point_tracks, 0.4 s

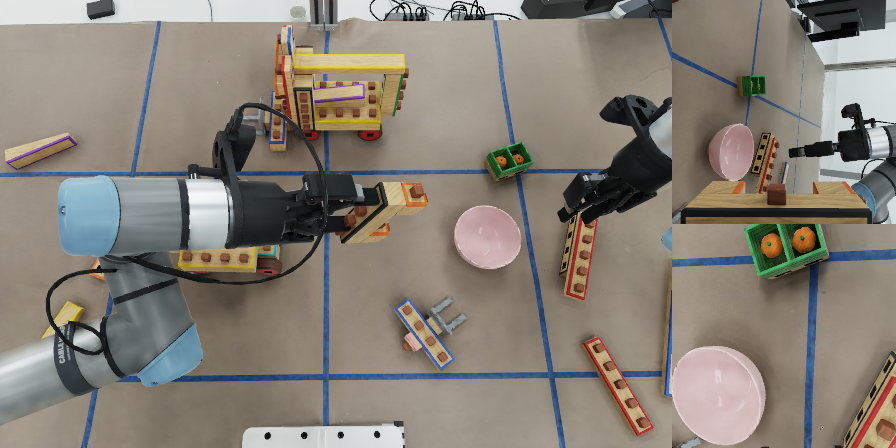R 398 -14 719, -28 52 81, 96 8 28, 46. L 31 -17 555, 89 -4 46, 41 -40 -82, 77. Camera 805, 0 -35 -94
0: (637.2, 170.5, 0.622)
1: (560.1, 213.7, 0.710)
2: (592.0, 216.9, 0.728)
10: (270.5, 213.1, 0.500)
11: (379.1, 193.4, 0.515)
12: (344.1, 225.7, 0.595)

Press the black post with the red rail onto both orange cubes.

0: (646.5, 169.2, 0.679)
1: (583.2, 216.2, 0.768)
2: (620.8, 228.3, 0.760)
10: (270.5, 213.0, 0.500)
11: (371.1, 200.8, 0.531)
12: (350.4, 219.8, 0.579)
